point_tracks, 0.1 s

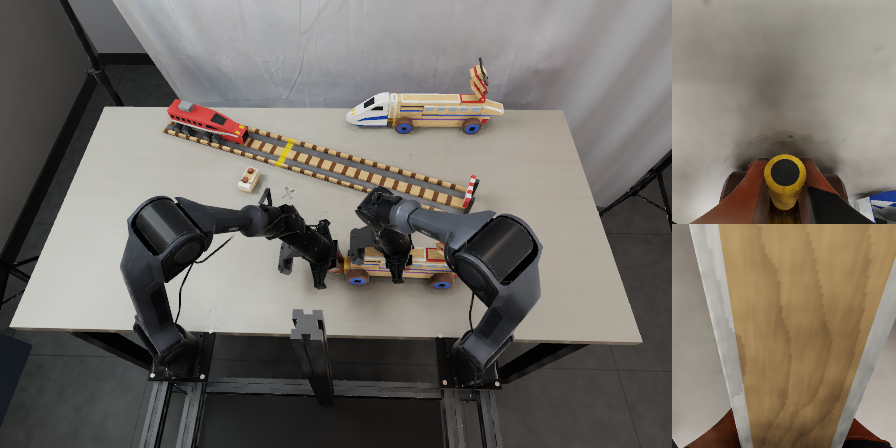R 150 78 911, 35 49 80, 6 -86 50, 31. L 6 97 959, 53 46 72, 5 -86 51, 16. Camera 903, -2 -50 -86
0: (390.6, 234.0, 0.814)
1: (404.0, 269.9, 0.898)
2: (403.4, 248.9, 0.923)
10: (309.1, 243.6, 0.873)
11: (338.9, 258.4, 0.969)
12: (338.2, 272.3, 0.950)

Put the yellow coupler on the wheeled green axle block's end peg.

0: (390.1, 233.6, 0.817)
1: (403.1, 266.1, 0.904)
2: (402.2, 250.8, 0.923)
10: (305.0, 240.7, 0.873)
11: (334.8, 258.5, 0.965)
12: (334.4, 266.7, 0.954)
